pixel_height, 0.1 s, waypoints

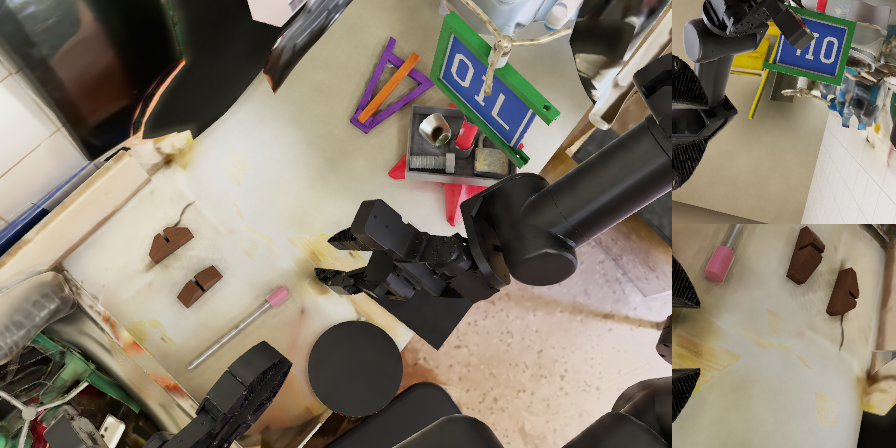R -7 985 268, -67 70 24, 40 6 92, 42. L -62 666 80, 63 -8 77, -24 -97 10, 19. Camera 1040, 0 95 31, 100 0 0

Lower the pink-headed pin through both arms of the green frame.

R286290073504450511498 L270362375500500500501
